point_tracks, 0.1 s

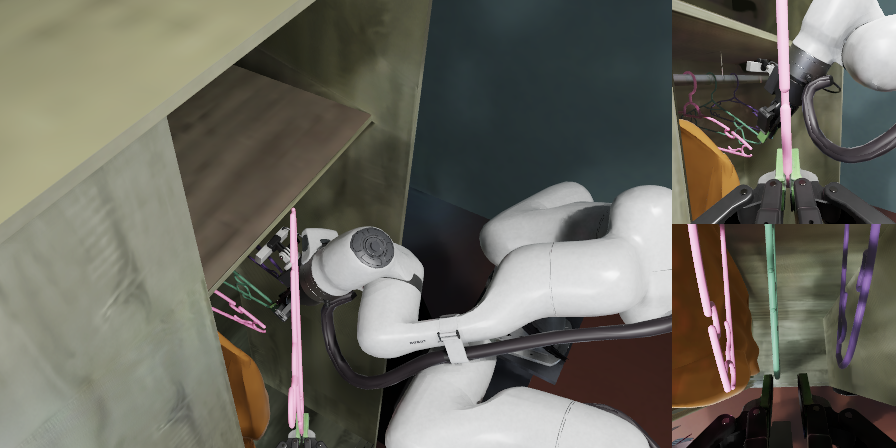R -107 154 1240, -48 35 80, 51 -63 58, 26. L -54 319 1015, -1 -86 51, 100 -1 0, 7. Camera 1373, 0 -68 -74
0: (308.9, 285.9, 1.144)
1: (274.8, 310.7, 1.227)
2: (287.9, 294.2, 1.253)
10: (300.7, 503.6, 0.953)
11: (310.6, 422.4, 1.015)
12: (293.8, 422.6, 1.015)

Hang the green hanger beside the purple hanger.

0: (301.1, 286.1, 1.152)
1: (268.0, 311.3, 1.235)
2: (281.1, 294.6, 1.262)
10: (300.7, 503.6, 0.953)
11: (308.4, 422.4, 1.015)
12: (296.0, 422.6, 1.015)
